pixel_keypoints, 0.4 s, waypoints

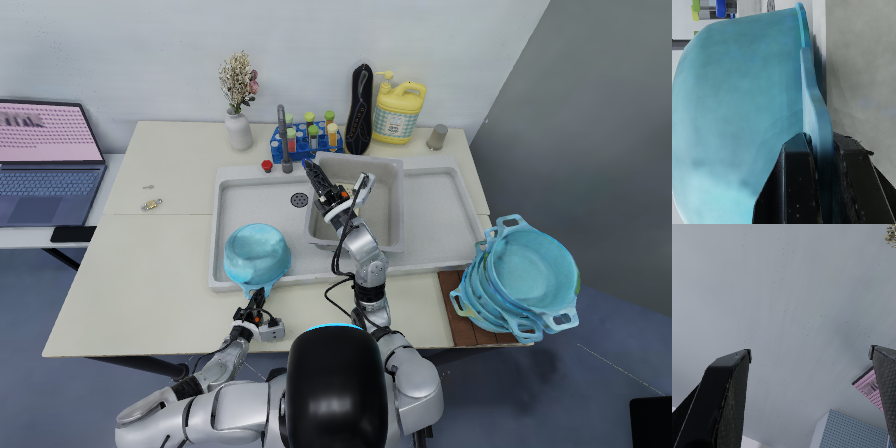R -48 -105 637, -54 -82 18, 6 18 98, 44. L -185 171 826, 24 -67 71, -4 72 69, 6. Camera 868, 5 -51 -86

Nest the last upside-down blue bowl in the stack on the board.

R509495500473409495478428504 L405660476426594471425588476
